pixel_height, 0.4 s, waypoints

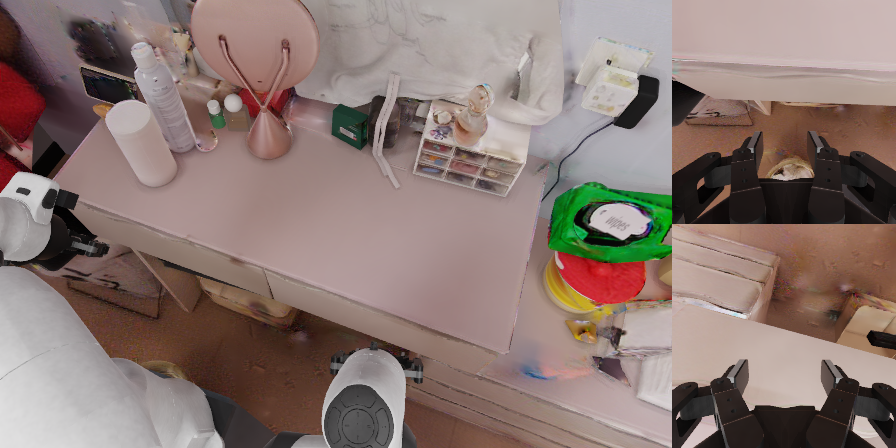R 73 799 182, 15 90 40, -99 11 12, 64. L -450 785 382, 12 94 32, 95 -2 -31, 40. Camera 951, 0 88 48, 100 0 0

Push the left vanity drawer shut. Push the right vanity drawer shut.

done
